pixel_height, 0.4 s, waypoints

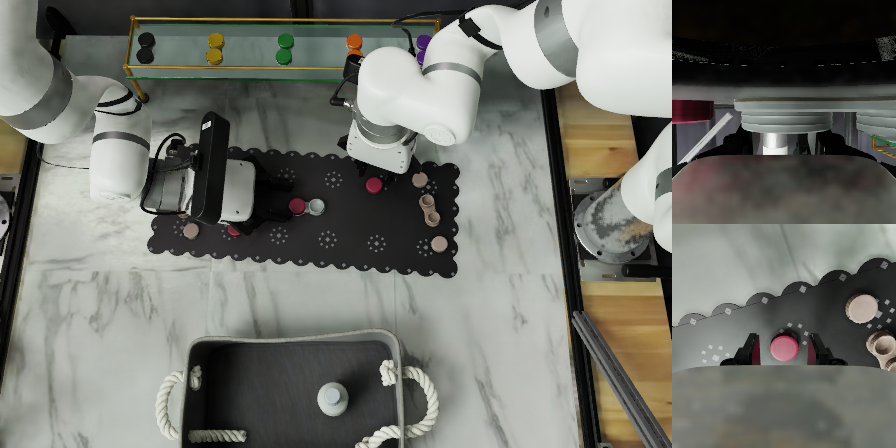R 64 935 428, 0 100 0, 93 0 -36, 40. L -89 953 382, 94 35 -2, 2 0 100, 45. Camera 978, -1 94 34, 100 1 0

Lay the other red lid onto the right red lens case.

R377172043500500500501 L291202024500500500501
